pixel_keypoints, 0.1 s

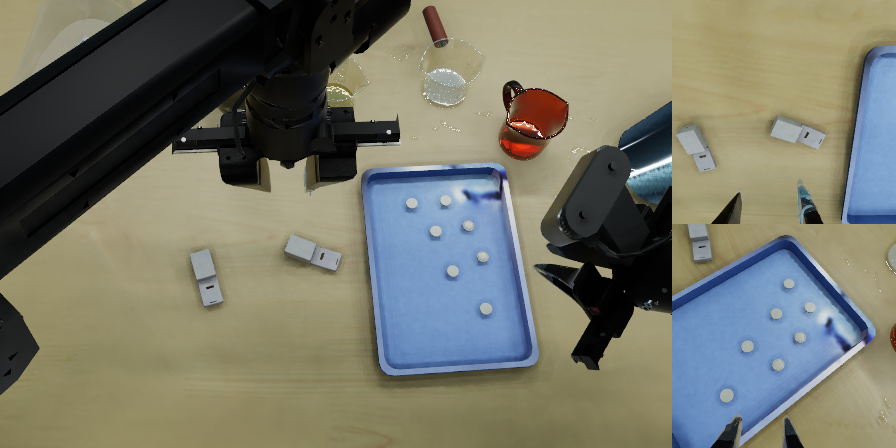R 183 31 665, -60 -7 80, 57 -74 36, 20. L -39 -34 660, -4 40 92, 100 -4 6, 29. Camera 711, 4 -40 -92

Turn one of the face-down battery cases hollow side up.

R849582500704586499728527501 L490379538502486531451477531
